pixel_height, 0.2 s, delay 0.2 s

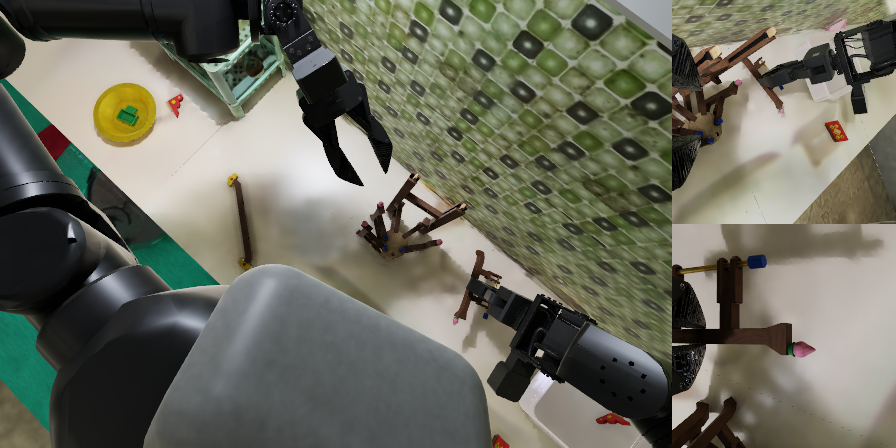R 293 760 -10, -15 94 32, -89 -27 37, 12. L 55 537 163, 47 64 -61, -87 21 -45, 35. Camera 851, 0 99 15, 100 0 0

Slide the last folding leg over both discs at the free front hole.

R467284103507563520488 L381190328541545464494
